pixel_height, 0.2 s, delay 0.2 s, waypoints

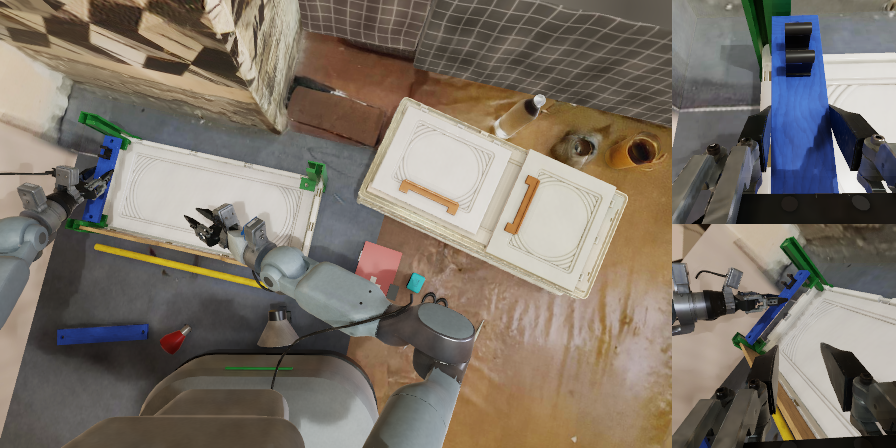R -369 915 106, -82 36 44, 56 60 57, 35. L -671 1024 243, 15 71 68, 98 0 -21, 44. Camera 1137, -2 100 9, 100 2 0

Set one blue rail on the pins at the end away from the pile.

R193214222500500500501 L106171103500500500456
